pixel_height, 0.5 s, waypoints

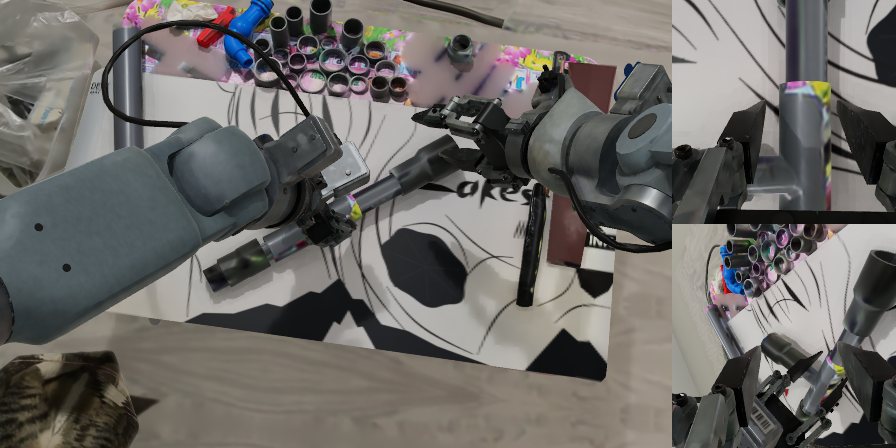R 99 899 411, -58 71 41, 57 71 -42, 53. L 6 1018 376, 37 90 24, 48 4 -88, 46. Camera 1043, 0 94 33, 100 0 0

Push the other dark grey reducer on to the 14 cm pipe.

R433136145 L334205051500500500506
